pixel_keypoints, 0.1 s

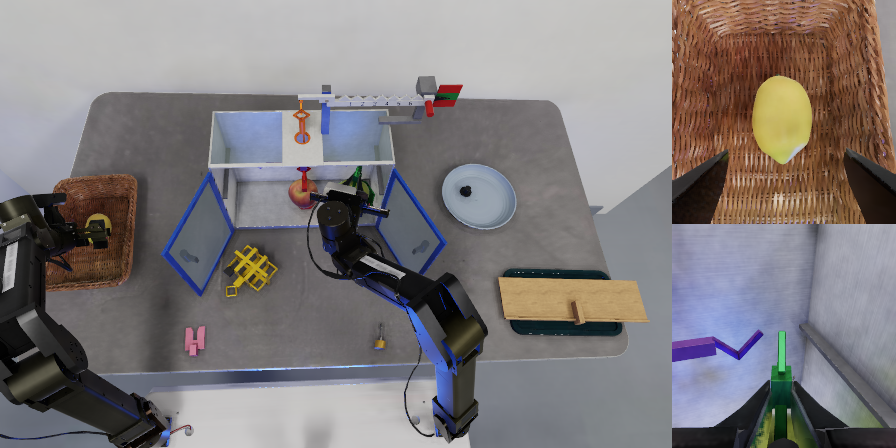R 44 -98 965, 24 -77 59, 97 24 -8, 11. L -560 22 950, -9 -10 99, 99 -9 9, 74. Camera 1002, 5 -42 -91

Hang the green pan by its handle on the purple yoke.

R506482506514421504522424505 L221525500274512500227517500
